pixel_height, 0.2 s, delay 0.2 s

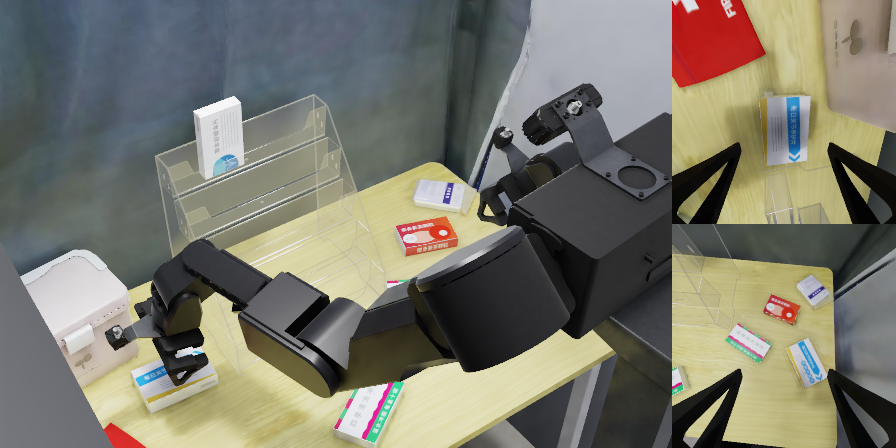R 287 1063 1242, -36 82 45, 78 0 63, 99. L -271 1183 1004, -22 97 5, -49 -15 86, 98. Camera 1270, 0 67 74, 100 0 0

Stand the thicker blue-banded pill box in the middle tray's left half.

R504203207 L164356089500499500501
